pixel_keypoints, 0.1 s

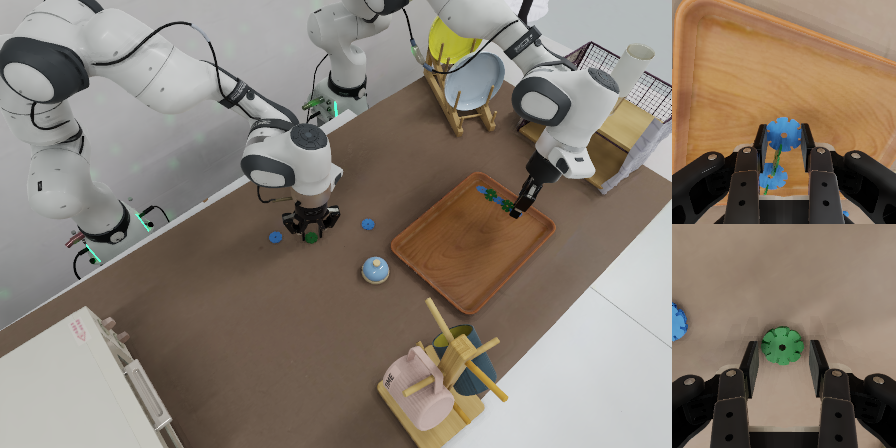R -61 26 1109, -3 56 83, 98 -15 14, 41. L 438 -36 1060, -19 69 70, -50 55 -67, 32. Camera 957, -1 -55 -83

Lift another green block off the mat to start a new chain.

R474473499462518499489511500 L698429522673488532675481511
